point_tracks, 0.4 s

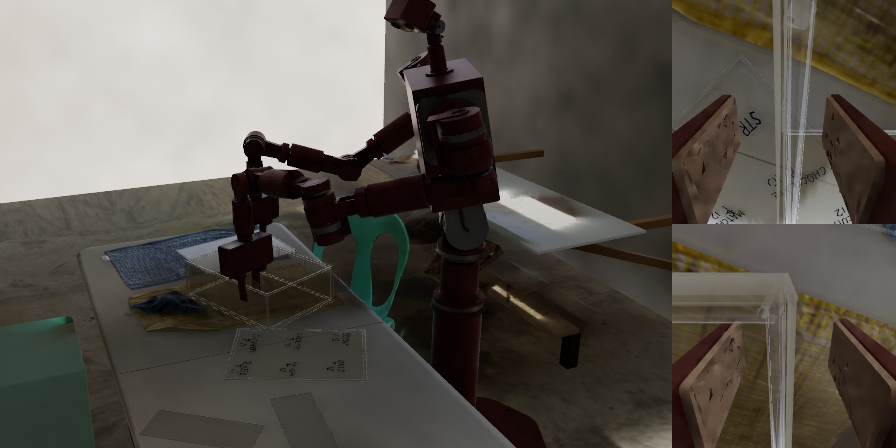R -229 55 2339, 0 94 35, 66 -26 70, 36. L -216 174 2023, 6 95 30, 66 -26 70, 36. Base. Head 22 60. Camera 951, 0 -94 -34
0: (255.9, 203.9, 2.297)
1: (250.1, 245.6, 2.319)
2: (264.2, 240.3, 2.358)
10: (245.9, 248.1, 1.987)
11: (258.2, 289.6, 2.042)
12: (242.0, 296.7, 2.003)
base: (0.000, 0.000, 0.000)
head: (0.392, 1.049)

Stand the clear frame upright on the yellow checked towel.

0: (256.1, 205.4, 2.299)
1: (250.5, 247.1, 2.321)
2: (264.5, 241.8, 2.360)
10: (245.9, 249.6, 1.988)
11: (258.2, 291.1, 2.044)
12: (242.1, 298.2, 2.005)
head: (0.391, 1.049)
